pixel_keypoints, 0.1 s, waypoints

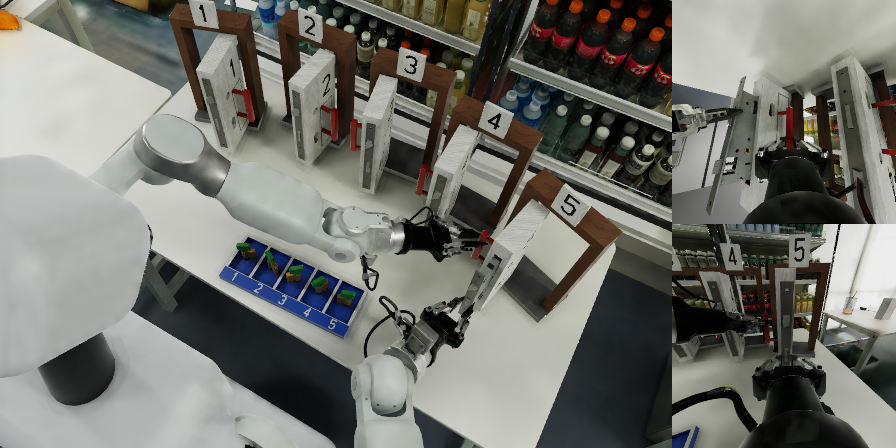R 265 156 1138, 64 -38 67, 72 60 -35, 20. L 298 33 1154, 95 3 32, -14 -85 50, 17. Camera 1179, 0 -51 -86

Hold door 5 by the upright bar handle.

R605654497631606497639616503 L594522498644514498647534501
